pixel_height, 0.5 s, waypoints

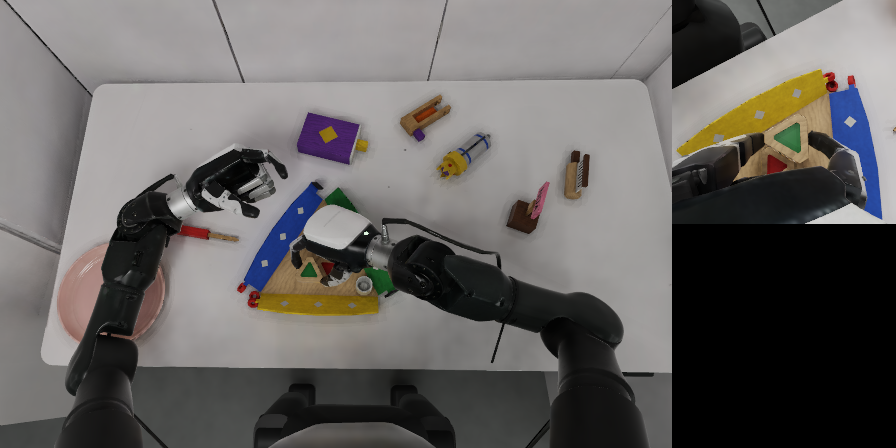R -63 776 171, -31 87 -38, -83 -6 55, 41, tips -12 122 172, -10 186 169, -14 119 104, -35 126 109, -55 129 107. L -121 628 260, 71 -37 -60, 60 -14 79, 56, tips 4 111 177, 2 190 172, 10 120 106, 31 124 110, 49 127 105. Camera 849, -3 95 32, 100 3 0

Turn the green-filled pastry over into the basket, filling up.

R312281045496497494491t500499500 L267193218501500502507t500501500
